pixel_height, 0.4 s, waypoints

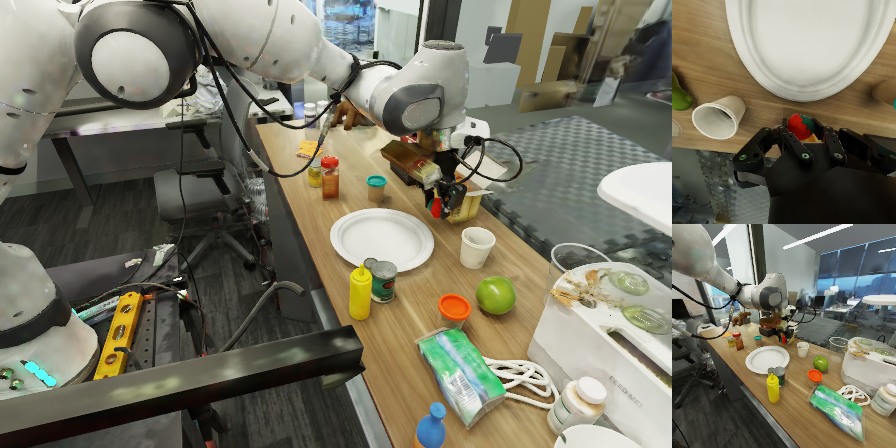R 224 454 681, 14 99 7, -48 0 88, 43. Camera 505, 0 59 81, 100 0 0

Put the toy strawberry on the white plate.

R436198082499500503460
